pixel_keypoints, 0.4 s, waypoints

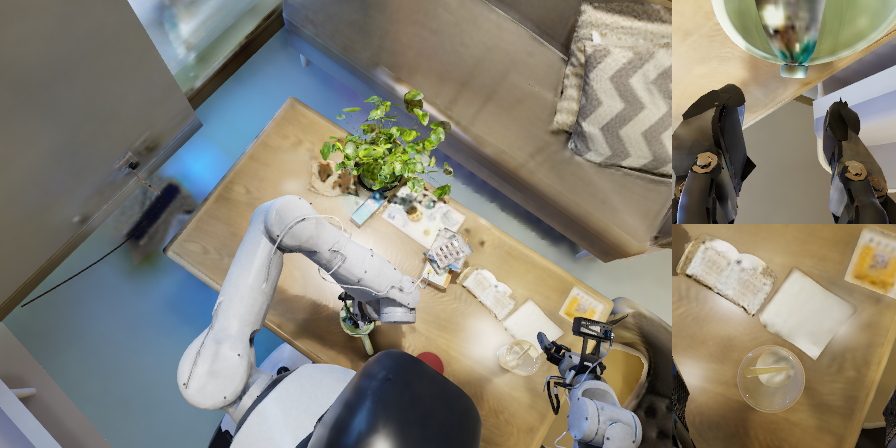R 527 265 1064, 16 -43 89, 97 23 -7, 119. L 31 227 1227, -42 25 88, 0 96 -27, 44. Camera 1377, 0 -26 -97

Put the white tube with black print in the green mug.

R744728500696660500760684500 L485533507483563516485533514
